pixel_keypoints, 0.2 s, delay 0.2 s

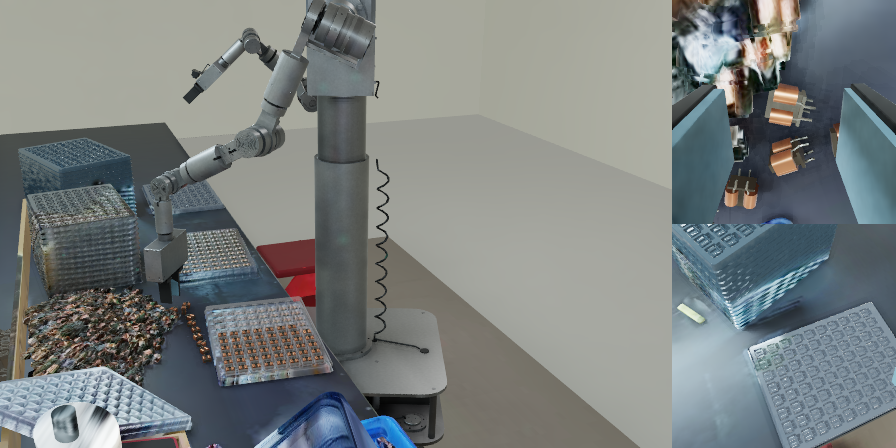R -480 -429 2578, -72 63 29, 5 -37 93, 82. L -418 177 1949, 0 94 33, 23 -33 92, 37. Base. Camera 885, 0 -94 -34

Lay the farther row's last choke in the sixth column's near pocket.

R381272500354313500360304500 L332539500341598502330614499 B500500500
